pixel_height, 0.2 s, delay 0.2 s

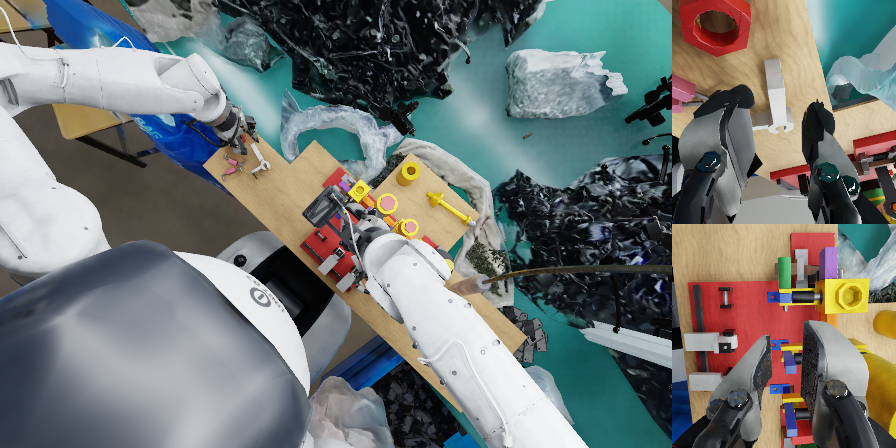R 29 706 71, -31 84 45, 69 -12 71, 17. L -220 895 286, 26 96 -14, 86 -16 49, 27. Camera 985, 0 100 8, 100 0 0

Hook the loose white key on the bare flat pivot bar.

R350218279500500500501 L252144080493498512501
